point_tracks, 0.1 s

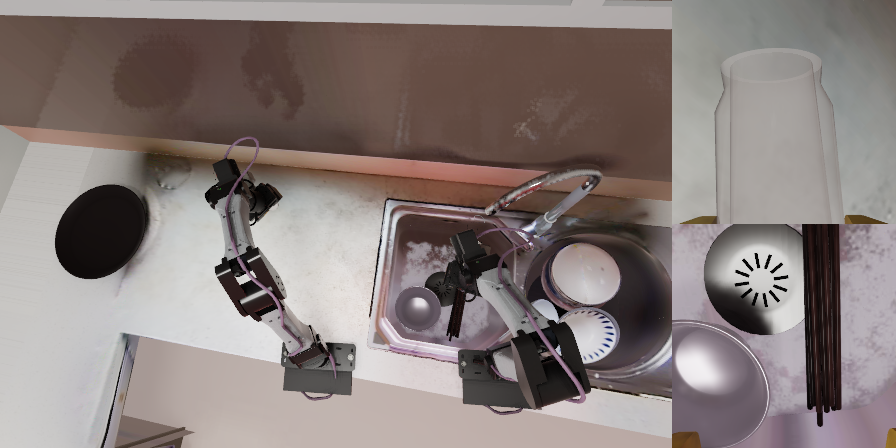R 338 152 1115, 11 23 97, 95 27 -17, 55. L -184 -57 1190, 31 0 95, 70 -67 -23, 37. Camera 1373, -16 -30 -94
0: (473.6, 276.9, 0.999)
1: (450.1, 277.5, 1.121)
2: (478.7, 286.0, 1.108)
10: (249.0, 201.4, 1.076)
11: (277.4, 196.7, 1.184)
12: (263.8, 210.5, 1.197)

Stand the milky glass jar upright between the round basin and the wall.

0: (471.5, 282.2, 0.989)
1: (443.0, 276.8, 1.110)
2: (470.3, 287.7, 1.107)
10: (259.9, 208.0, 1.074)
11: (294.4, 205.3, 1.168)
12: (281.8, 214.7, 1.189)
